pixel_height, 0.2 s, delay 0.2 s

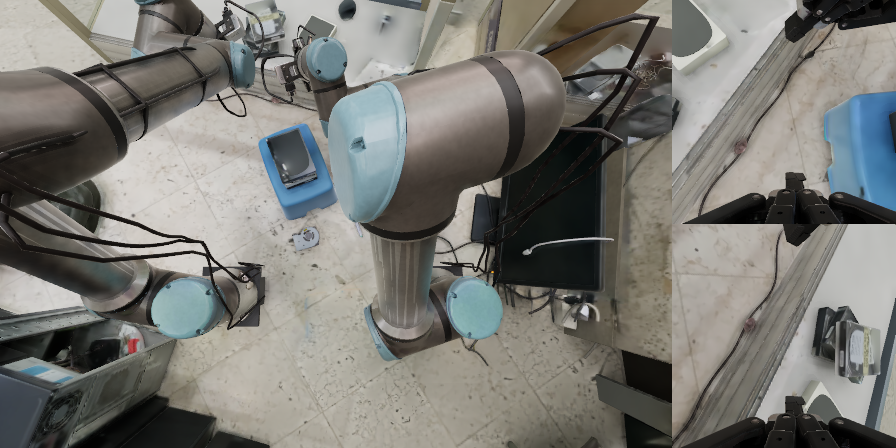R -104 692 574, -29 76 58, -26 -65 72, 0. L -253 693 526, 26 96 9, 34 0 -94, 1. Camera 838, 0 99 16, 100 0 0

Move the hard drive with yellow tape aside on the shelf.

R290022140500504499501 L240035139501504496499
